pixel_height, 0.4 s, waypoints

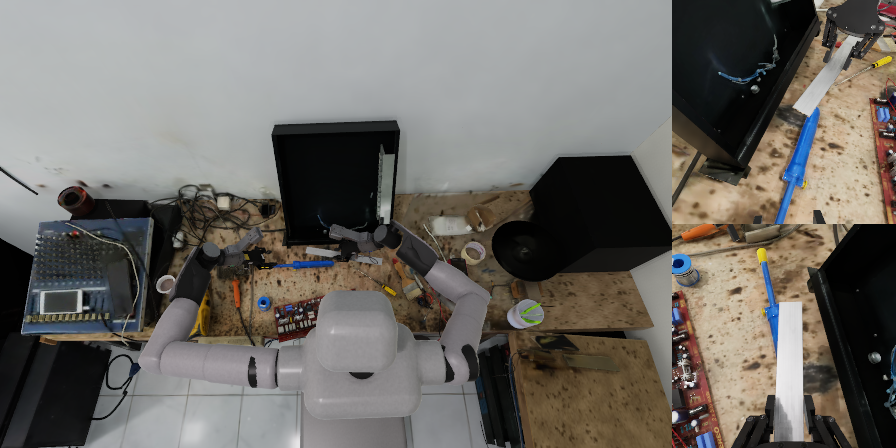R -16 1210 553, -65 75 11, 18 1 98, 26. L -268 1215 538, 63 72 30, 43 0 -90, 49. Camera 1345, -1 87 49, 100 2 0

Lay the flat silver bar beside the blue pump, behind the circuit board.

R325249171503482501474 L271258130500500500501
